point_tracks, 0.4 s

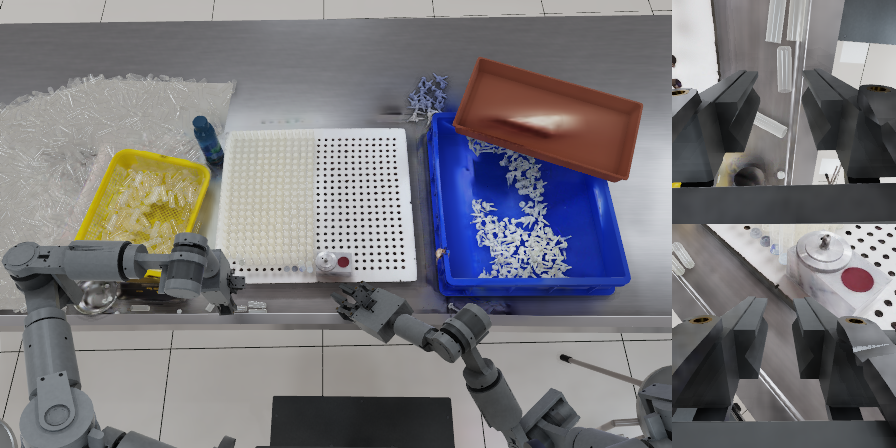R 13 164 1214, -53 -17 83, 67 -68 29, 17. L -248 178 1230, 3 42 91, 7 91 -42, 28. Camera 1271, -2 -42 -91
0: (371.8, 309.2, 1.115)
1: (336.4, 299.3, 1.209)
2: (346.9, 288.1, 1.220)
10: (220.0, 282.9, 1.120)
11: (231.5, 308.6, 1.219)
12: (231.7, 288.9, 1.240)

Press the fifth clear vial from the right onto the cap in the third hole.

0: (371.8, 309.2, 1.115)
1: (336.3, 299.5, 1.209)
2: (347.1, 287.9, 1.220)
10: (221.5, 284.1, 1.130)
11: (232.8, 306.3, 1.232)
12: (233.0, 292.9, 1.246)
